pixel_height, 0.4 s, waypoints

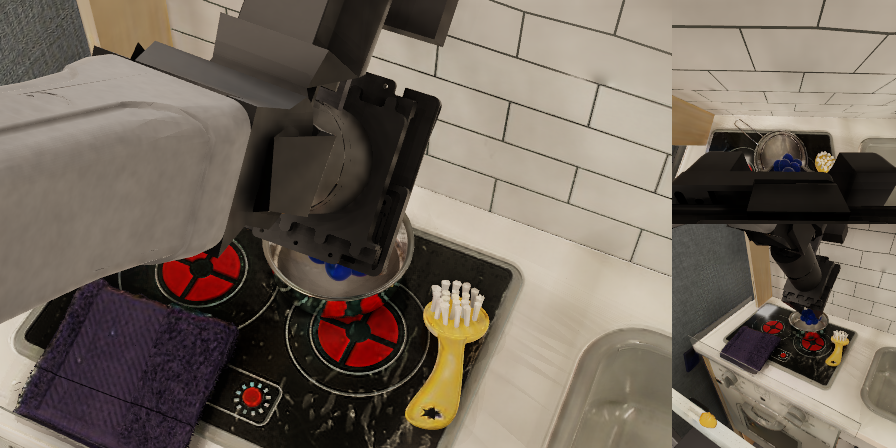R 1 529 387, 26 77 58, 91 0 -40, 37. Camera 598, 0 80 60, 100 0 0

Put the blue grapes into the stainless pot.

R343209074504501499463
